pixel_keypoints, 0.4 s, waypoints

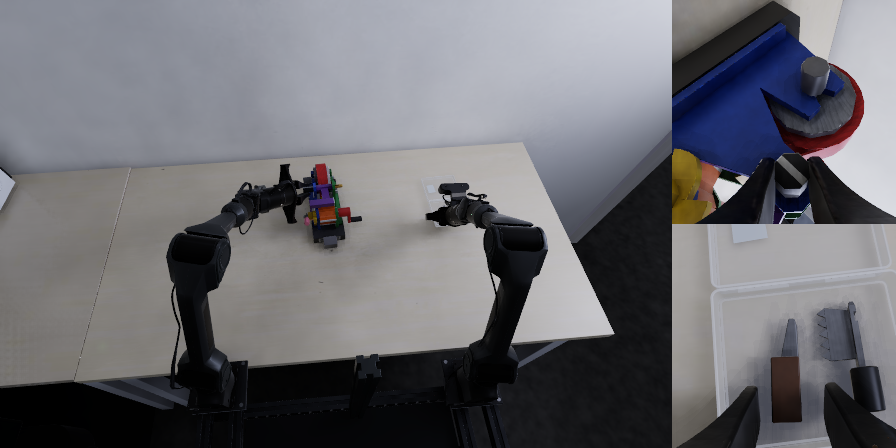R 345 -21 1179, -1 6 100, 100 -4 1, 35. L -91 -99 1102, 57 -23 79, -9 -97 -22, 19. Camera 1005, -1 -54 -84

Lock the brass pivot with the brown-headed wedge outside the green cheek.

R623485500606489500613489499 L440460501469444502470454498
